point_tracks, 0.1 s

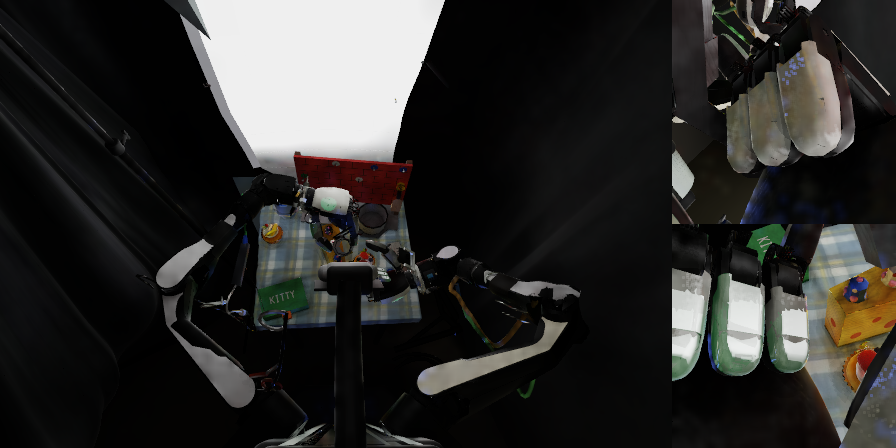R 64 82 926, -69 -63 36, 65 -76 -9, 52, tips 48 117 70, 59 46 83, 27 85 -5, 45 78 -12, 57 81 -32. L 14 51 910, 26 96 -8, 96 -27 -11, 47, tips 36 -109 74, 40 -39 82, 18 -76 6, 34 -76 -8, 48 -75 -21. Camera 1076, -1 -47 -88
0: (395.0, 287.5, 0.883)
1: (351.6, 265.7, 0.930)
2: (369.6, 245.2, 0.923)
3: (0.048, 0.117, 0.070)
4: (0.059, 0.046, 0.083)
5: (0.027, 0.085, -0.005)
6: (0.045, 0.078, -0.012)
7: (0.057, 0.081, -0.032)
10: (329.5, 199.0, 0.920)
11: (354.1, 240.6, 0.907)
12: (329.0, 247.3, 0.914)
13: (0.036, -0.109, 0.074)
14: (0.040, -0.039, 0.082)
15: (0.018, -0.076, 0.006)
16: (0.034, -0.076, -0.008)
17: (0.048, -0.075, -0.021)

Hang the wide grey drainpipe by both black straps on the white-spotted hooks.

0: (391.8, 287.4, 0.885)
1: (347.5, 266.9, 0.929)
2: (366.6, 244.6, 0.923)
3: (0.048, 0.116, 0.070)
4: (0.059, 0.047, 0.083)
10: (328.7, 198.3, 0.921)
11: (344.5, 242.0, 0.907)
12: (337.1, 244.1, 0.910)
